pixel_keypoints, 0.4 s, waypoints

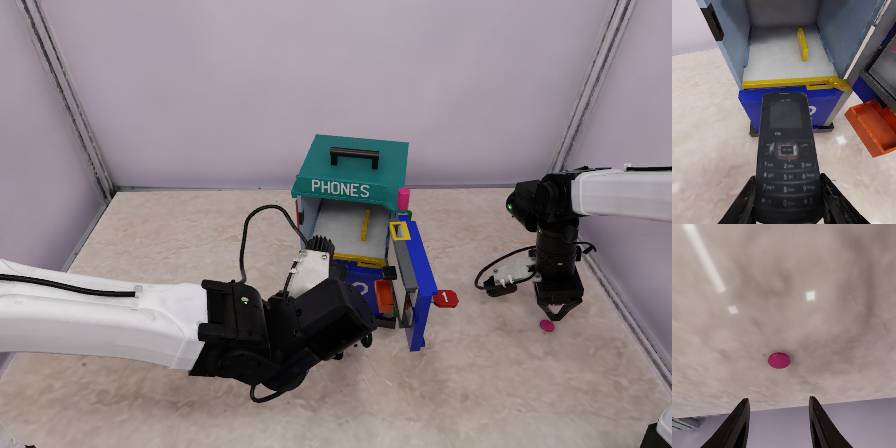R 383 142 764, 25 76 60, 16 -64 75, 45. L -23 119 618, 18 -12 98, 98 13 -16, 47. Camera 664, 0 -76 -65

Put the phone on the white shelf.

R718546500718643497711596503 L464656523490608525475605512
